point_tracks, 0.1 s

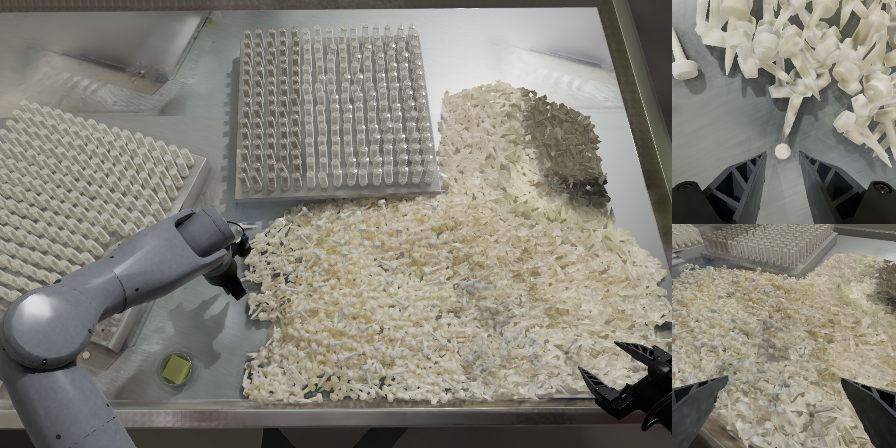R 452 228 940, -43 -38 82, 86 -44 25, 82. L -233 132 1179, 0 41 91, 65 69 -32, 24. Camera 1157, -1 -42 -91
0: (667.1, 403.5, 0.841)
1: (579.5, 373.5, 0.927)
2: (624.2, 343.3, 0.953)
10: (215.4, 266.5, 1.070)
11: (232.7, 293.4, 1.172)
12: (220.6, 278.5, 1.186)

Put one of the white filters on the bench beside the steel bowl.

10: (216.2, 268.1, 1.079)
11: (233.0, 294.6, 1.181)
12: (221.2, 279.9, 1.195)
